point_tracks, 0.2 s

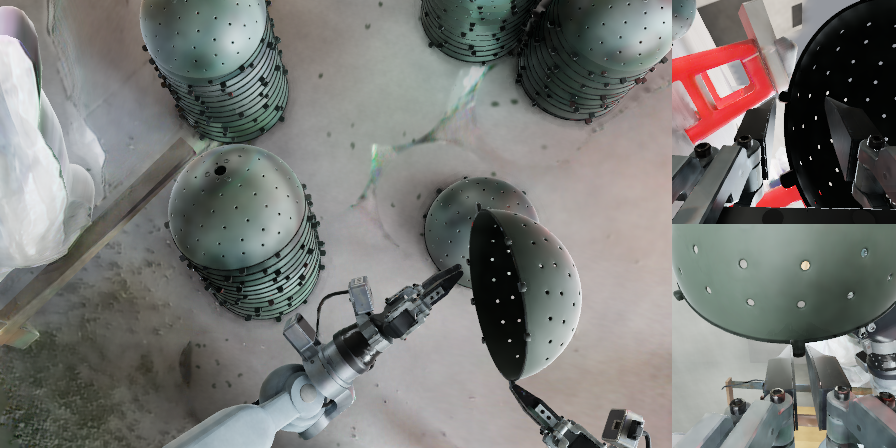R 221 203 899, -71 -70 8, -5 17 98, 10. L 162 68 1011, 77 -62 -18, -7 20 -98, 31. Camera 1332, 0 -25 -97
0: (591.5, 463.0, 0.889)
1: (521.9, 392.1, 0.884)
2: (514.7, 390.8, 0.913)
10: (386.1, 325.5, 1.032)
11: (456.3, 278.5, 0.985)
12: (453.0, 268.6, 1.036)

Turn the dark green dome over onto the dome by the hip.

0: (603.7, 463.5, 0.901)
1: (531.0, 394.5, 0.906)
2: (527.4, 393.2, 0.926)
10: (362.9, 335.6, 1.020)
11: (433.9, 288.9, 0.976)
12: (429.5, 276.9, 1.026)
